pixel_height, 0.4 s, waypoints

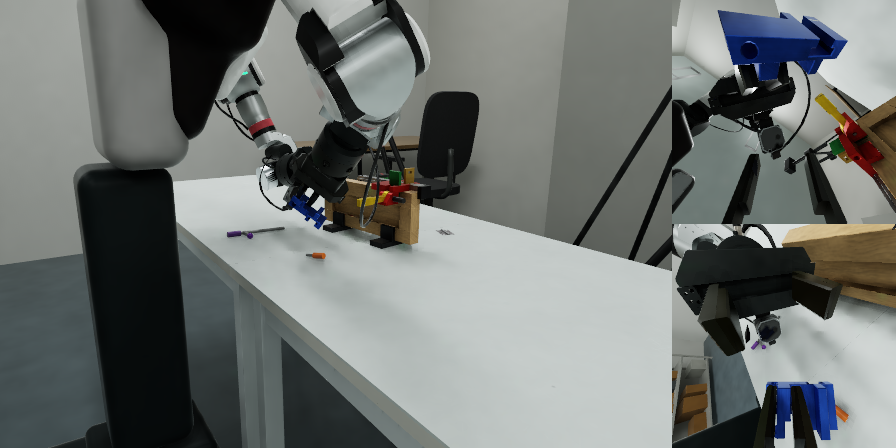R -63 200 1031, -30 57 77, 81 57 -12, 14. L -18 148 1093, 42 3 -91, 67 67 33, 44. Camera 328, 0 25 97, 100 0 0

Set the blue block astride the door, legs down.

R314189144501534540486 L329169178501500500501
